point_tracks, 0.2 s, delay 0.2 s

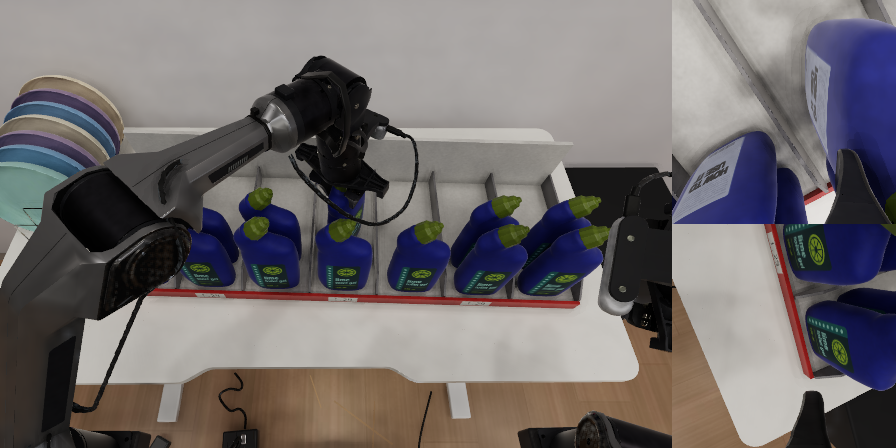R 324 61 451, -1 16 99, 25 -96 16, 60. L 12 -48 633, 7 45 89, 85 44 -28, 34. Camera 725, 1 -51 -86
0: (724.2, 273.8, 0.333)
1: (616.3, 312.6, 0.445)
2: (625.6, 244.2, 0.458)
10: (339.4, 147.6, 0.526)
11: (358.5, 201.5, 0.626)
12: (329.3, 187.1, 0.641)

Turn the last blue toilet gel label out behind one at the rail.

0: (724.2, 273.9, 0.333)
1: (616.2, 312.7, 0.445)
2: (625.6, 244.0, 0.458)
10: (331.9, 155.3, 0.523)
11: (338.5, 209.8, 0.622)
12: (337.1, 199.3, 0.632)
